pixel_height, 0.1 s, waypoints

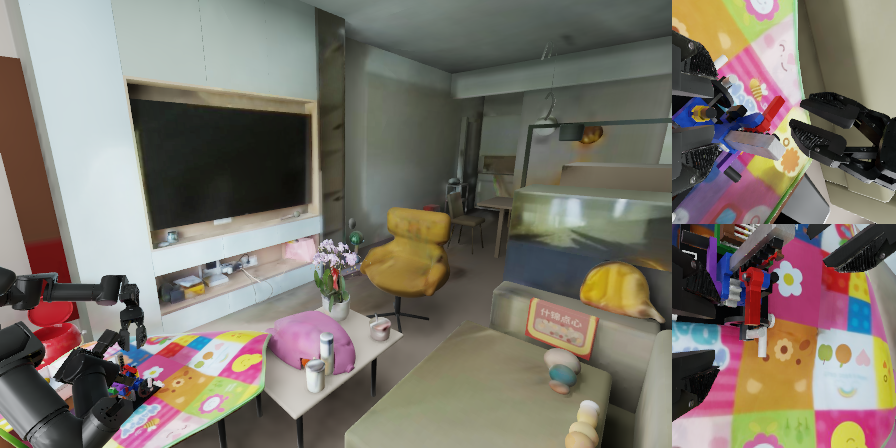R -776 842 976, 13 76 64, 96 7 -28, 29. L -839 807 1122, 32 69 -65, -90 1 -44, 26. Camera 1021, 0 24 97, 100 0 0

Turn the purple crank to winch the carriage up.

R117386160511503496499 L133347213500500500499
